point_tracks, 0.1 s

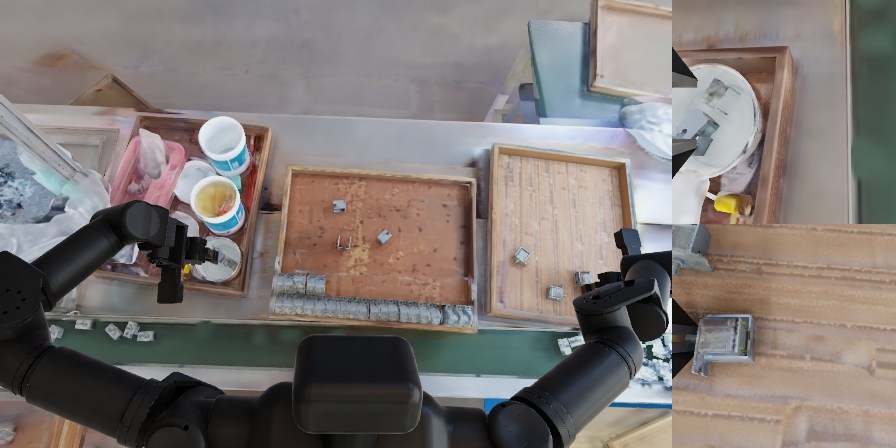R 662 176 1218, -22 29 93, 97 11 19, 5. L -321 86 1153, 20 26 94, -98 4 20, 38. Camera 1227, 0 -36 -93
0: (625.1, 283.4, 1.106)
1: (584.4, 290.9, 1.216)
2: (592.8, 291.6, 1.220)
10: (181.8, 248.4, 1.040)
11: (195.9, 259.0, 1.159)
12: (217.4, 258.5, 1.148)

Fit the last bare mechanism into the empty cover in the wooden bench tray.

0: (625.0, 283.4, 1.107)
1: (585.2, 290.9, 1.217)
2: (591.8, 291.5, 1.221)
10: (181.8, 248.5, 1.040)
11: (195.8, 259.1, 1.159)
12: (217.5, 258.5, 1.148)
